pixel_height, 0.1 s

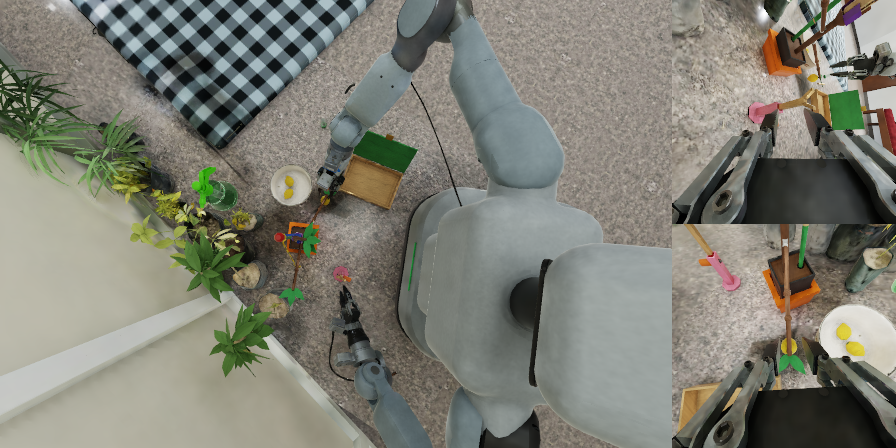R -52 1114 168, -25 82 -51, -90 -1 44, 32. L 13 1094 -169, -26 57 78, 31 -72 63, 36. Camera 1251, -1 100 6, 100 1 0

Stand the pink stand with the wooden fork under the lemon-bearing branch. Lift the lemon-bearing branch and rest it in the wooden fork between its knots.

R325196137500500500501 L345291155497505517499
